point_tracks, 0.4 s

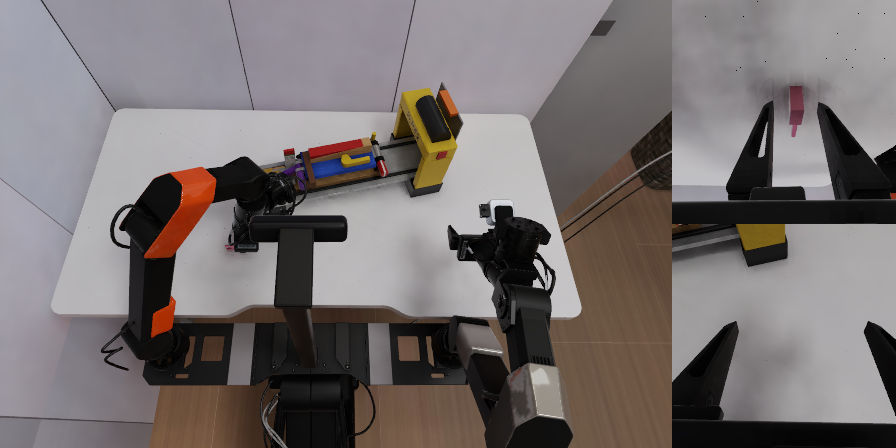R 283 12 822, -1 -44 90, 100 1 2, 97. L -219 46 949, -29 47 83, 12 88 -45, 33. Camera 896, 2 -46 -89
0: (496.5, 260.6, 0.714)
1: (446.5, 229.4, 0.821)
2: (503.4, 230.2, 0.822)
10: (248.2, 219.2, 0.849)
11: (242.9, 254.1, 0.937)
12: (242.5, 233.7, 0.961)

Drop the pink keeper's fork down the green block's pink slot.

0: (496.5, 260.5, 0.714)
1: (446.4, 229.4, 0.821)
2: (503.4, 230.2, 0.823)
10: (247.5, 221.1, 0.860)
11: (242.0, 253.9, 0.949)
12: (241.7, 237.2, 0.969)
